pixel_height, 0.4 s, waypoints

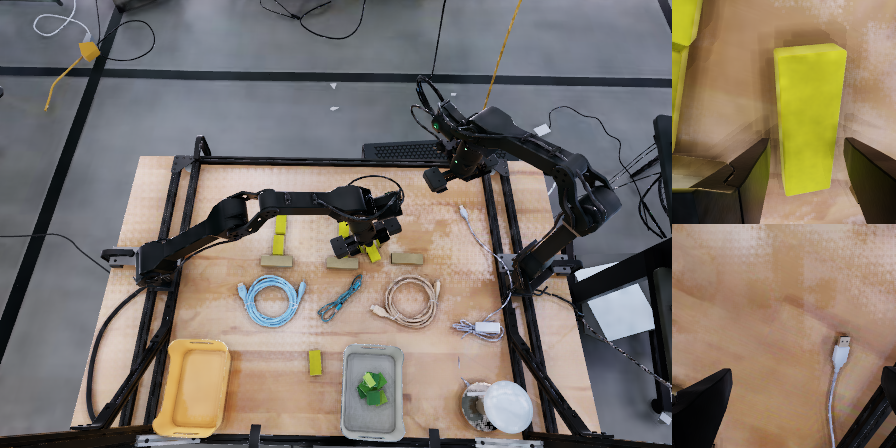R 306 906 519, 0 100 1, 90 -1 43, 80. L 102 1026 388, 26 96 -11, 91 -21 36, 37. Camera 1043, 1 91 41, 100 -1 0

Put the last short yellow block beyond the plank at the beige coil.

R453185138 L369242074500500498499
